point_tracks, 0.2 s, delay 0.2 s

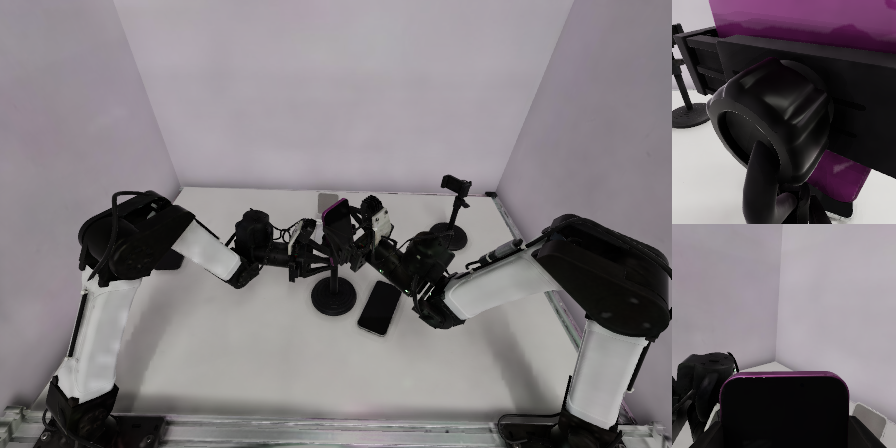R 10 -5 642, -72 -60 36, 68 -52 51, 71. L -9 84 728, 99 12 -2, -10 65 -76, 19. Camera 672, 2 -75 -66
0: (387.7, 259.9, 0.600)
1: (324.9, 233.8, 0.619)
2: (355.7, 210.2, 0.665)
10: (279.6, 254.5, 0.731)
11: (331.2, 267.6, 0.714)
12: (333.1, 254.9, 0.743)

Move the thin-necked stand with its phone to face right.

0: (386.4, 262.1, 0.598)
1: (329.6, 232.1, 0.627)
2: (345.8, 218.6, 0.653)
10: (279.4, 254.2, 0.731)
11: (331.3, 264.5, 0.719)
12: (332.4, 258.0, 0.734)
